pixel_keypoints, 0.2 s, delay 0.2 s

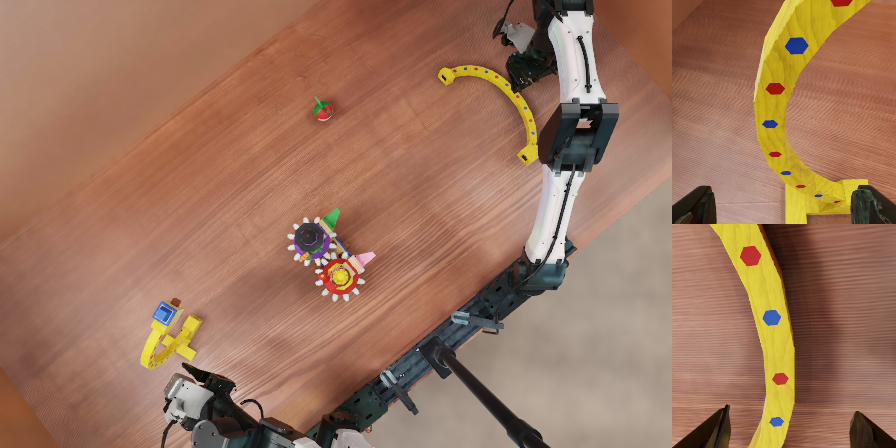R 409 -309 1232, 1 32 95, 87 -47 14, 49. L -289 289 1052, -77 -39 50, 52 -84 14, 49. Camera 1273, 0 -9 -100

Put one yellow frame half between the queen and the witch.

R704239500672301499700278501 L384781511351703507328756506
